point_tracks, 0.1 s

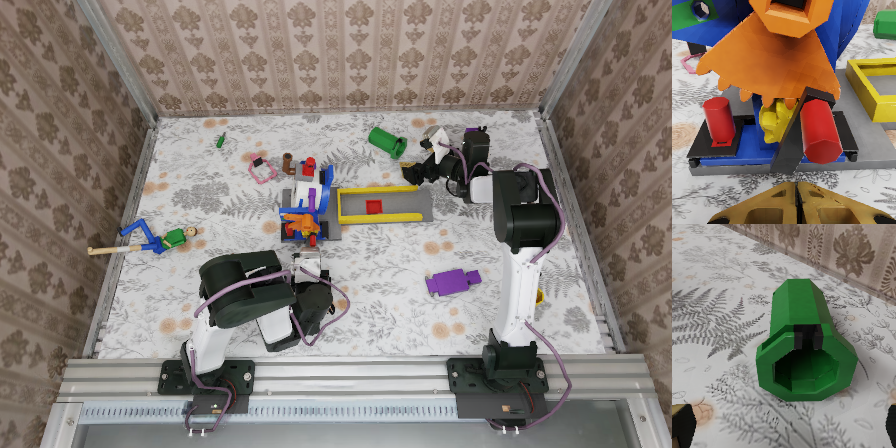R 205 -181 1117, -70 -38 60, 66 -67 34, 87. L -62 71 998, 0 -77 63, 100 -1 -1, 0. Camera 948, -3 -49 -87
0: (453.8, 168.8, 1.044)
1: (401.8, 167.6, 1.098)
2: (426.2, 142.8, 1.135)
10: (307.5, 299.8, 0.922)
11: (313.7, 254.4, 0.998)
12: (305.2, 254.5, 0.998)

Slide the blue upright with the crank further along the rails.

0: (453.8, 168.8, 1.044)
1: (401.7, 167.7, 1.098)
2: (426.3, 142.7, 1.135)
10: (307.0, 296.6, 0.927)
11: (313.3, 251.5, 1.003)
12: (304.8, 251.7, 1.003)
